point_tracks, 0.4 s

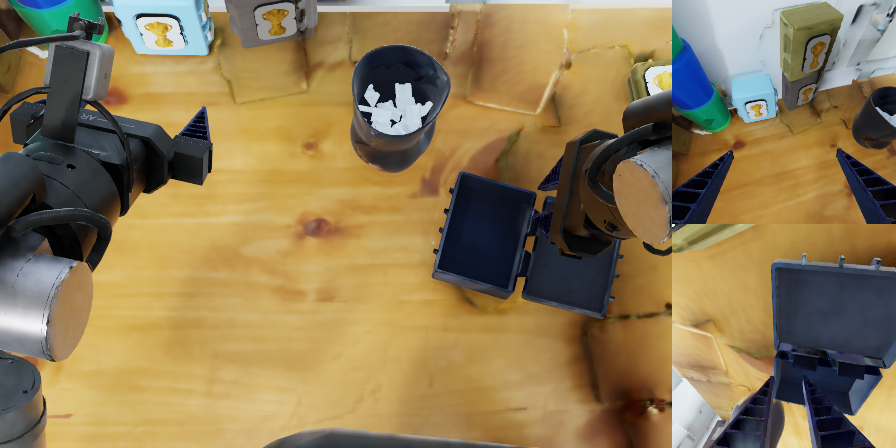R 221 -22 890, -12 5 99, -20 98 -7, 30. L -173 -111 761, 21 -59 78, 97 22 -9, 103. Camera 926, 0 -27 -96
0: (591.8, 193.2, 0.771)
1: (548.3, 180.2, 0.892)
2: (539.8, 225.8, 0.888)
10: (88.6, 173.7, 0.668)
11: (211.0, 116.0, 0.756)
12: (82.1, 87.8, 0.767)

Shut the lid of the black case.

0: (580.1, 286.3, 0.748)
1: (563.2, 221.5, 0.858)
2: (563.6, 288.9, 0.871)
